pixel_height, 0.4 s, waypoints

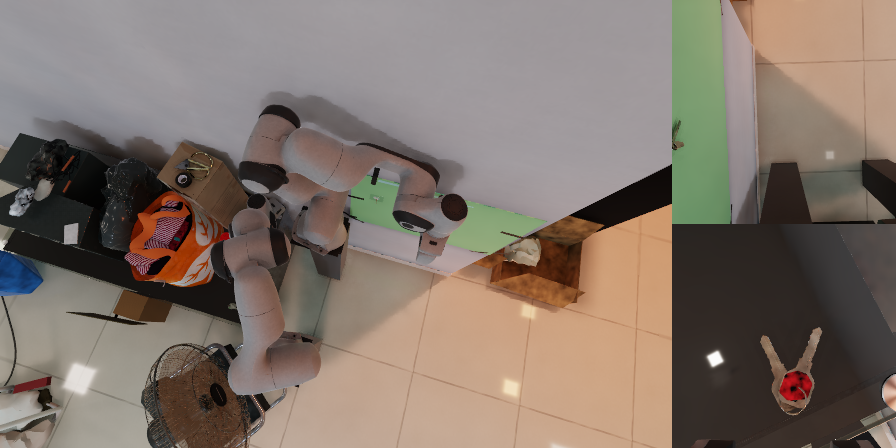R -318 1501 456, -4 100 -3, 69 5 72, 38. L 279 1066 287, -1 100 1, -29 1 -96, 78. Camera 1561, 0 96 29, 100 0 0

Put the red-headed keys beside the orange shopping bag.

R267224053503534495500
